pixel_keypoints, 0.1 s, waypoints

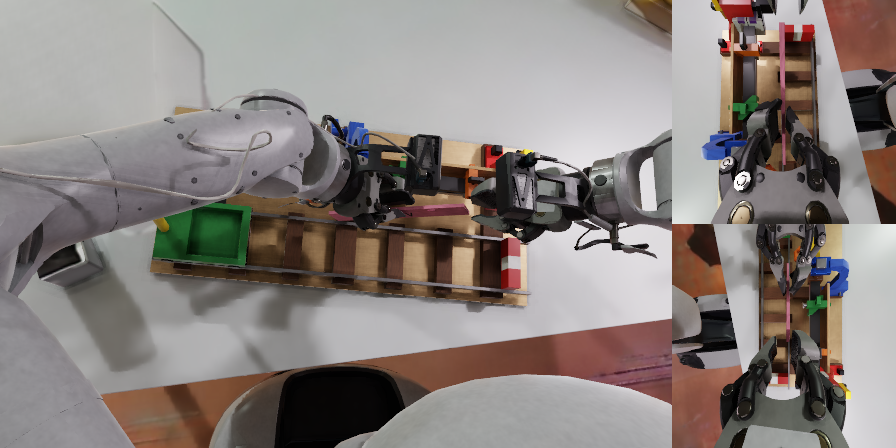R 188 -18 726, -77 12 62, 6 -96 27, 19. L 84 -21 765, 63 25 73, -8 96 -26, 5. Camera 868, 14 -23 -96

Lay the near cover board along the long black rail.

R739456500644499500645452501 L506438501559488501560468500
